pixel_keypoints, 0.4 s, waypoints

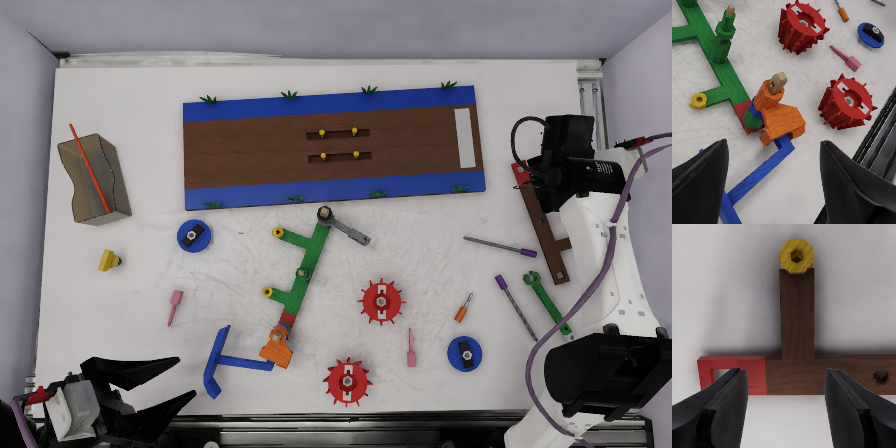R 405 -76 798, 57 -9 81, 28 96 -9, 44. L -219 213 582, 82 -51 27, 58 68 -46, 48. Camera 841, 1 -13 -99

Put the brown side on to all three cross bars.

R701445544705420541717470539 L258814500353764498333698501
